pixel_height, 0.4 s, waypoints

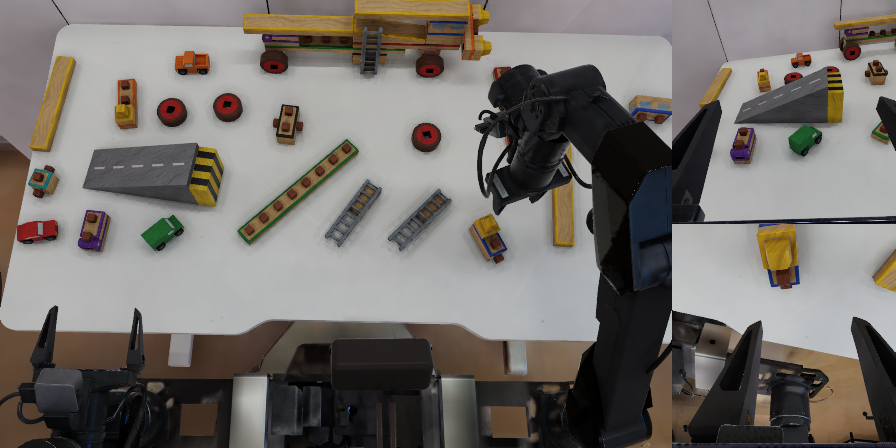R 273 812 307, 6 99 -14, 94 -1 34, 56. L -297 728 122, 1 2 100, 99 10 -1, 97. Camera 954, 0 95 32, 100 0 0

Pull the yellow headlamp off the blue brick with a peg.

R493216085474491491499
